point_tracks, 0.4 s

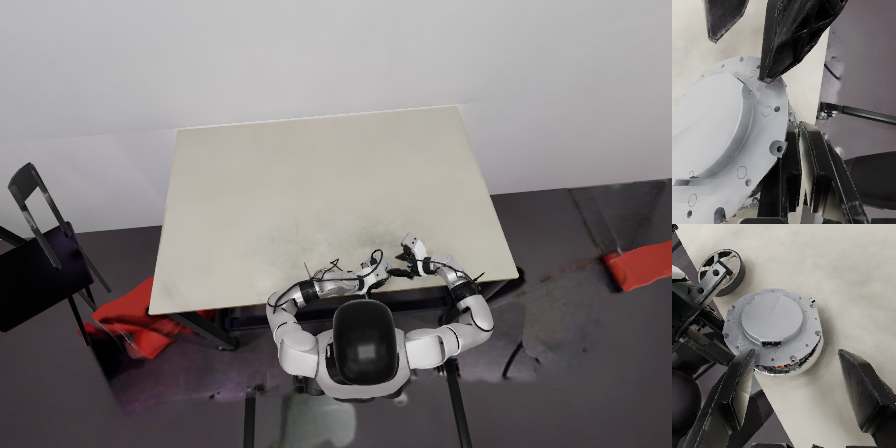R 185 129 1121, -78 5 62, 49 -56 66, 66. L 147 187 1123, 74 11 66, 30 83 -47, 4. Camera 1114, -2 -48 -88
0: (429.9, 265.3, 1.046)
1: (388.8, 273.5, 1.092)
2: (399.2, 256.1, 1.150)
10: (355.7, 283.0, 1.043)
11: (383.6, 286.2, 1.117)
12: (380.9, 279.4, 1.129)

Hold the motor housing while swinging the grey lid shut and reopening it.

0: (443.6, 271.0, 1.047)
1: (400.7, 273.0, 1.092)
2: (411.5, 252.8, 1.139)
10: (355.5, 283.4, 1.044)
11: (383.0, 286.1, 1.120)
12: (380.7, 280.4, 1.129)
